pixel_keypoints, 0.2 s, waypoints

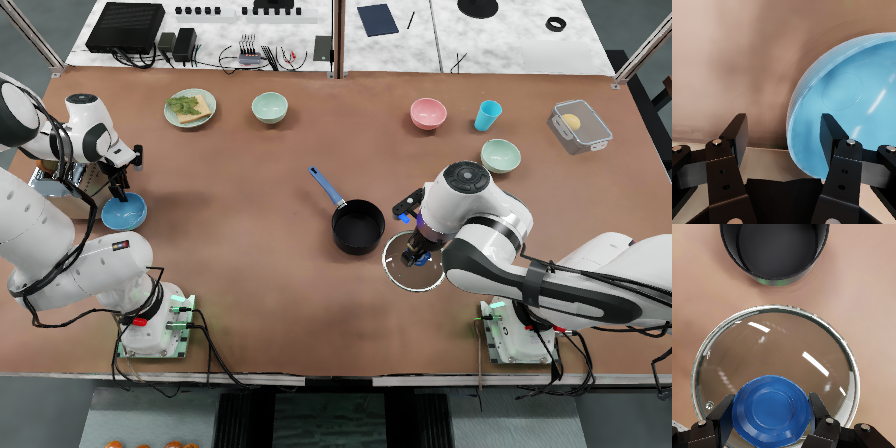R 207 78 871, -1 43 90, 78 -56 28, 63. L -703 -103 1149, -17 62 77, 26 78 -57, 58. Camera 1054, 1 -43 -90

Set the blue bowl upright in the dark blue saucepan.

R594517500576553506587539493 L279416498289470497291441501
